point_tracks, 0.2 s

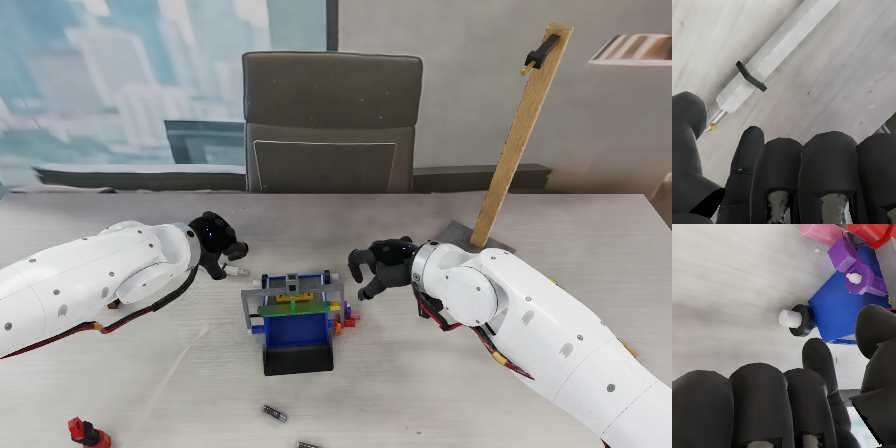R 43 108 726, -64 66 38, 13 59 -80, 23, tips -17 -131 191, -8 -160 191, -19 -117 104, -8 -115 99, 5 -116 88. L -217 82 810, 6 69 72, 25 -71 66, 29, tips -21 136 201, -14 168 193, -13 122 113, 1 121 103, 13 122 90. Camera 695, 0 -69 -73
0: (408.5, 241.5, 0.679)
1: (358.2, 276.7, 0.743)
2: (362.4, 294.1, 0.708)
3: (-0.017, -0.131, 0.191)
4: (-0.008, -0.160, 0.191)
5: (-0.019, -0.117, 0.104)
6: (-0.008, -0.115, 0.099)
7: (0.005, -0.116, 0.088)
10: (208.7, 223.3, 0.723)
11: (231.3, 255.9, 0.826)
12: (220.7, 275.1, 0.794)
13: (-0.021, 0.136, 0.201)
14: (-0.014, 0.168, 0.193)
15: (-0.013, 0.122, 0.113)
16: (0.001, 0.121, 0.103)
17: (0.013, 0.122, 0.090)

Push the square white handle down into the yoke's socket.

0: (408.5, 241.5, 0.680)
1: (358.0, 276.1, 0.744)
2: (362.6, 294.6, 0.707)
3: (-0.016, -0.132, 0.191)
6: (-0.009, -0.115, 0.098)
10: (215.7, 226.0, 0.746)
11: (237.1, 257.1, 0.849)
12: (226.5, 276.6, 0.816)
13: (-0.020, 0.136, 0.200)
